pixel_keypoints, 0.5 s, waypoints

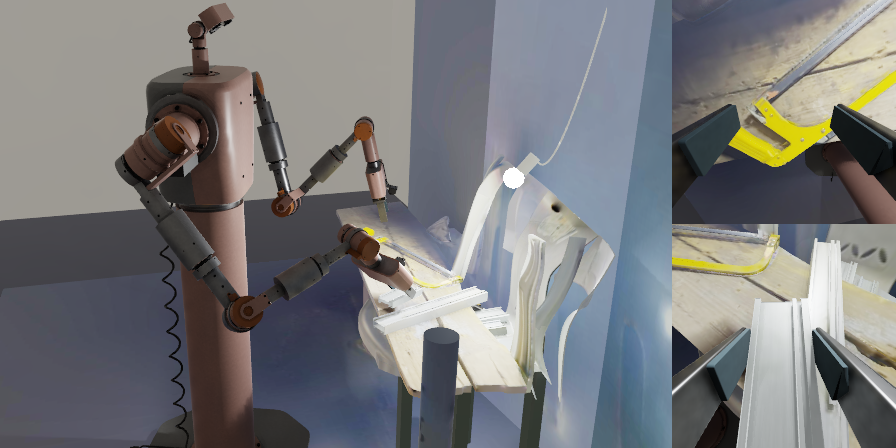R 174 171 1893, 51 50 70, 69 25 -68, 48. L 152 -34 2306, 22 92 33, -10 36 -93, 78. Camera 876, 0 -94 -34

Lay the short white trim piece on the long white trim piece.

R546572491567604479574609493 L540431500547491502548477498
